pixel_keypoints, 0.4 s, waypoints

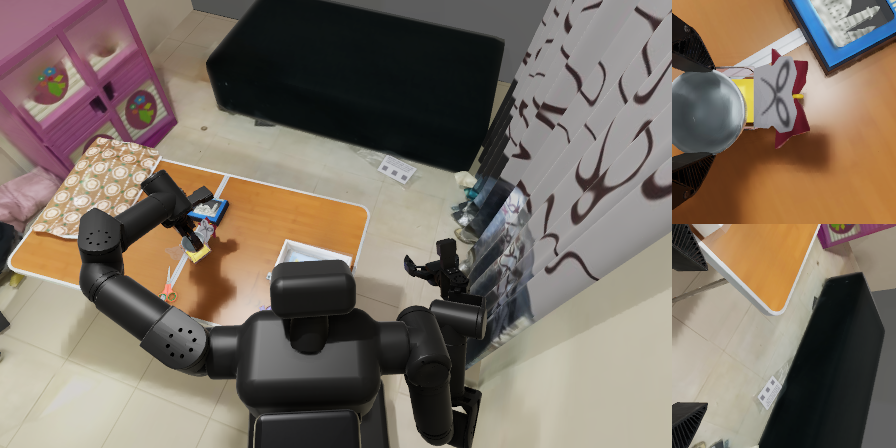R 274 85 1233, -22 -38 90, 97 -22 14, 108. L -492 61 1349, -2 52 85, 73 59 -34, 72. Camera 1293, 2 -52 -85

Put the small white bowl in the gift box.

L345496504363535506349513503
